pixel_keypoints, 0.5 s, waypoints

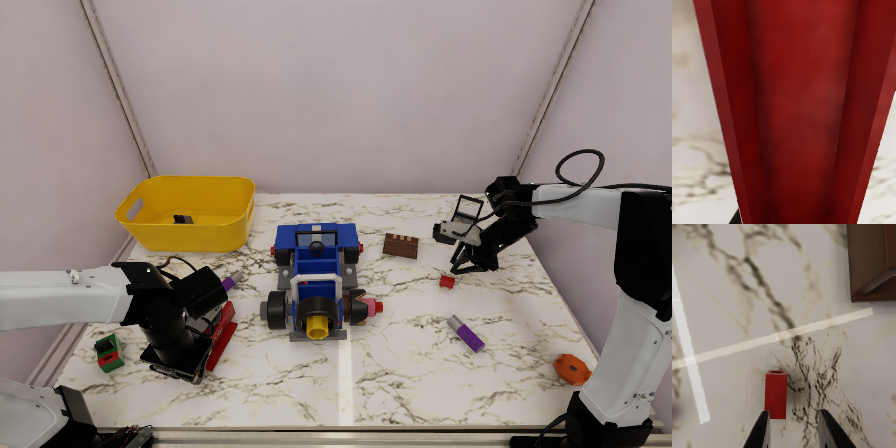R 282 96 778, -49 57 66, 25 -63 74, 27. L -274 281 624, -2 77 64, 97 18 -18, 37. Camera 647, 1 -76 -65

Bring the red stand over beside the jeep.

R660519500619572500619550500 L337670501361724507351720496
